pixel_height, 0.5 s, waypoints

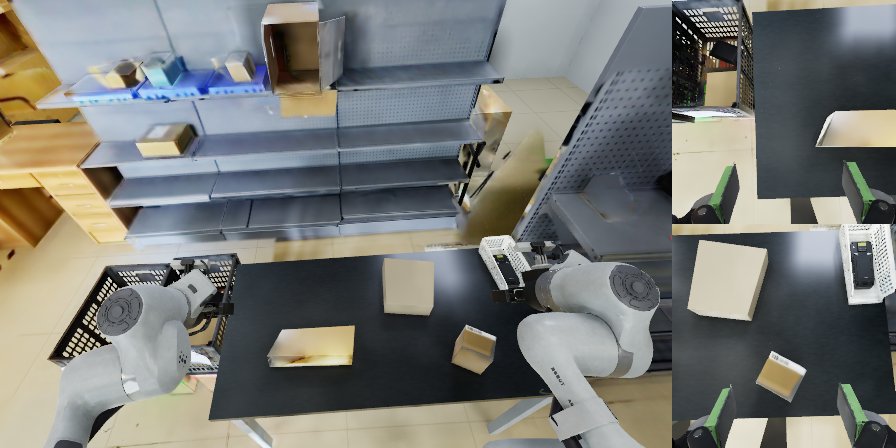R 423 711 417, -1 87 49, 100 -2 6, 87. L -345 714 389, -3 88 48, 100 0 5, 88. Camera 1103, -3 72 69, 100 4 0

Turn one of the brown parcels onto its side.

R489301362 L217314359
